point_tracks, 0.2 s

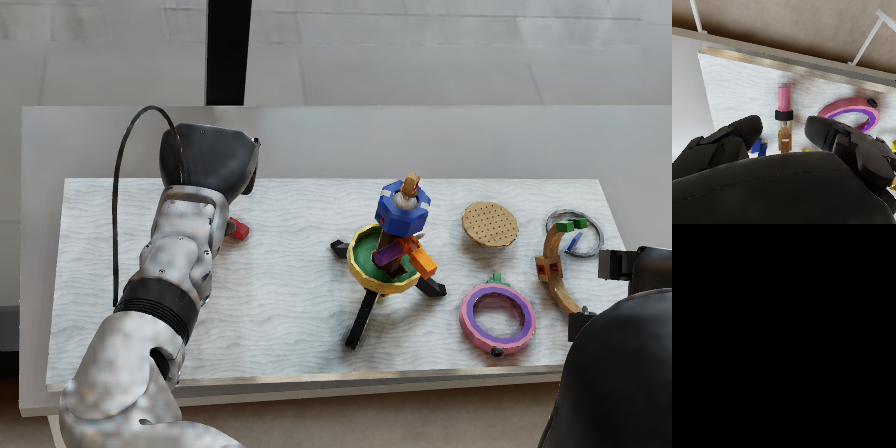R 257 89 840, -27 22 94, -93 20 -32, 37, tips -21 76 125, -20 121 117, -53 60 56. L -104 -19 879, -1 37 93, 33 -87 35, 30, tips 3 64 128, 3 101 131, 42 40 58. Camera 780, 14 -61 -78
0: (683.0, 299.4, 0.727)
1: (627.0, 309.4, 0.849)
2: (577.8, 323.3, 0.831)
3: (-0.021, 0.076, 0.125)
4: (-0.020, 0.121, 0.117)
5: (-0.053, 0.060, 0.056)
10: (218.5, 151.9, 0.768)
11: (241.4, 184.0, 0.888)
12: (223.0, 226.8, 0.870)
13: (0.003, 0.064, 0.128)
14: (0.003, 0.101, 0.131)
15: (0.042, 0.040, 0.058)

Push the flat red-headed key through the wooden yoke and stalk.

0: (683.2, 299.3, 0.727)
1: (625.7, 309.5, 0.848)
2: (579.5, 322.7, 0.831)
4: (-0.020, 0.122, 0.117)
10: (225.0, 140.4, 0.774)
11: (241.9, 193.3, 0.888)
12: (221.3, 228.5, 0.866)
14: (0.003, 0.102, 0.132)
